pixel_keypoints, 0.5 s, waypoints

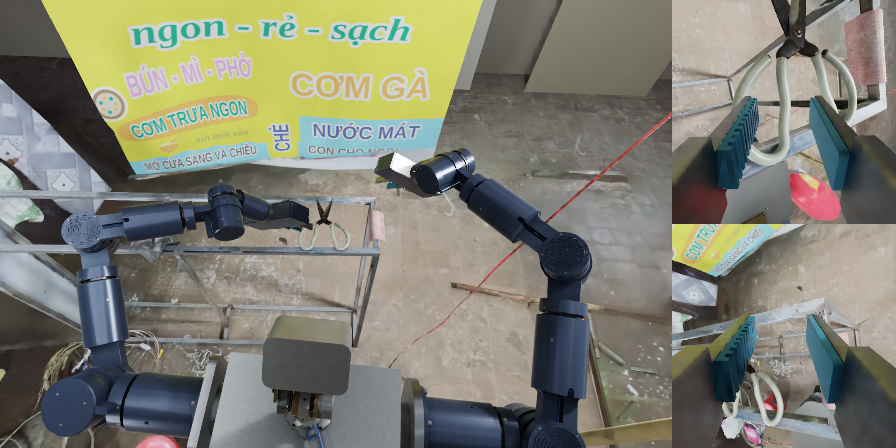R 134 -114 1128, -41 4 91, 85 37 37, 31. L -91 9 1153, 53 23 81, 85 -10 -52, 31. Camera 2047, 2 -52 -85

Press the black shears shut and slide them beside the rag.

R573429500542434501555443499 L423498497459511497448514495
